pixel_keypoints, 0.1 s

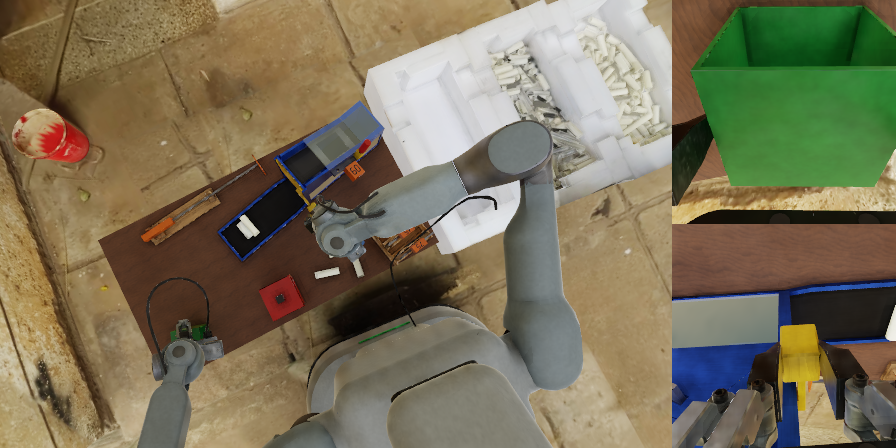R -54 -35 1142, -22 -17 96, -76 65 -6, 24. L -417 339 1237, -28 13 95, 17 98 -8, 101. Camera 1493, 0 -9 -100

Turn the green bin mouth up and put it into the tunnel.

R488491500483476499476484501 L361684507359712501353643502
